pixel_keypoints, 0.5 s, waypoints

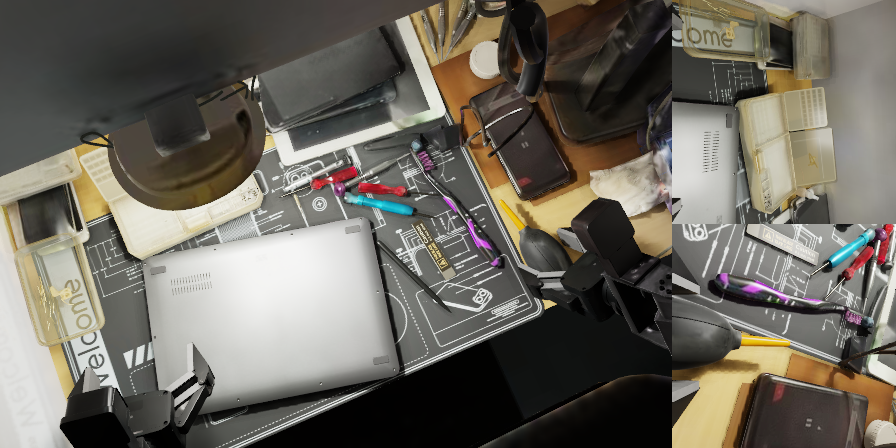R 273 41 827, -38 -25 89, 75 -64 14, 65. L -217 144 718, -19 -66 72, 97 -22 5, 107. Camera 841, 0 -21 -98

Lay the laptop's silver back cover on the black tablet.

R839622390727603405780530405
